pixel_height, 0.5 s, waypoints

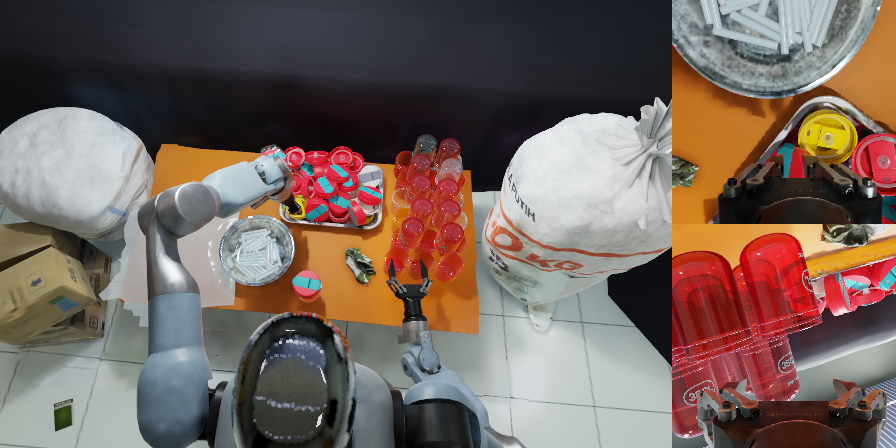R 215 1232 435, -7 -2 100, -96 -28 -7, 94. L -116 1277 618, 22 97 12, -51 1 86, 21. Camera 1387, 0 91 41, 100 0 0

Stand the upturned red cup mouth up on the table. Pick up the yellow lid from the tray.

R414258141506505469501 L300208097500500500499
